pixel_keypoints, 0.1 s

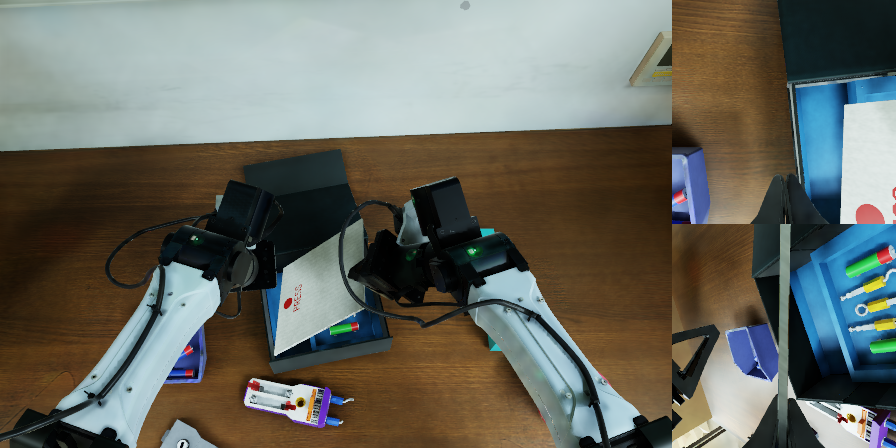R 30 71 795, -67 16 73, 68 52 51, 3. L -139 71 846, -2 13 99, 100 -9 4, 0. Camera 941, -1 -47 -88

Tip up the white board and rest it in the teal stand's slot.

R596534470529537485538547482 L398562500
